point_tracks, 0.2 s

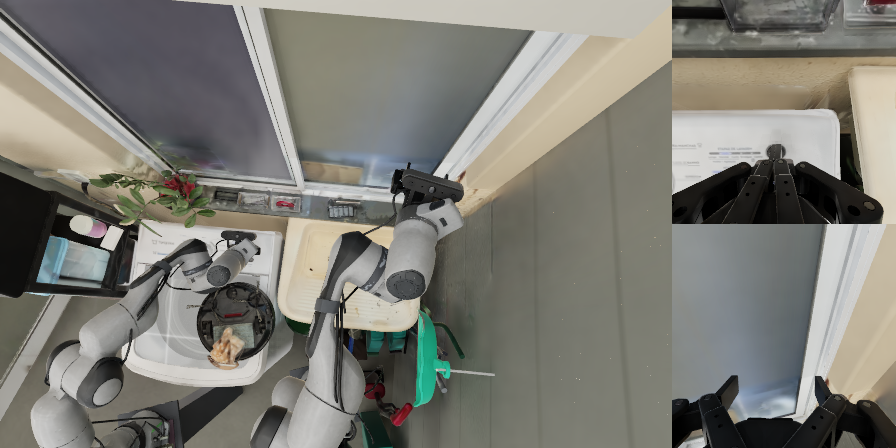R 220 -128 868, 29 -68 68, 95 31 -8, 88. L -347 82 1448, 5 -23 97, 99 10 -3, 0. Camera 1496, 0 -23 -97
0: (421.0, 202.8, 0.786)
1: (405.6, 164.4, 0.872)
2: (449.1, 177.9, 0.863)
10: (240.5, 253.5, 1.332)
11: (252.2, 244.6, 1.448)
12: (247.3, 244.1, 1.449)

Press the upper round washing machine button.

10: (240.1, 254.1, 1.330)
11: (251.8, 245.2, 1.447)
12: (246.9, 244.7, 1.447)
